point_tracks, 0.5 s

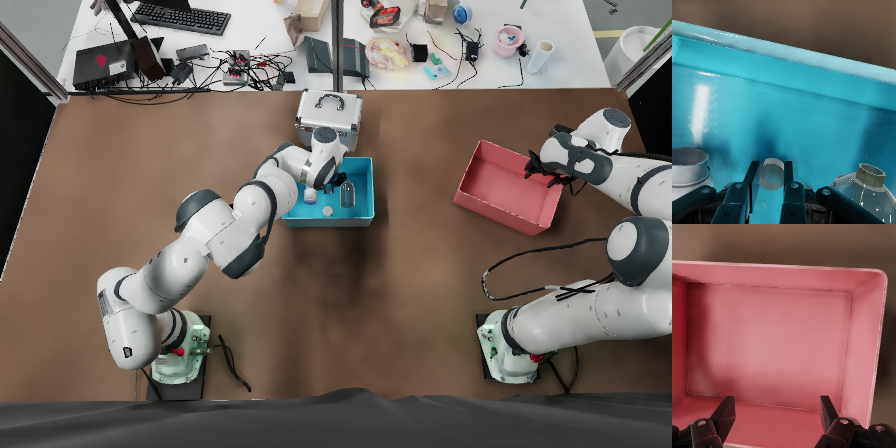R 661 -143 1266, -7 33 94, 92 38 -7, 73. L -28 -130 1449, 1 37 93, 98 -20 7, 23. Camera 1315, -1 -37 -93
0: (560.2, 162.8, 1.153)
1: (524.3, 175.2, 1.269)
2: (551.5, 185.8, 1.263)
10: (327.5, 173.6, 1.338)
11: (334.1, 188.3, 1.451)
12: (322.8, 190.5, 1.448)

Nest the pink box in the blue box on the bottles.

0: (595.6, 177.5, 1.159)
1: (555.8, 187.0, 1.275)
2: (581.9, 199.8, 1.269)
10: (327.6, 173.6, 1.338)
11: (331.1, 188.9, 1.450)
12: (325.8, 189.9, 1.448)
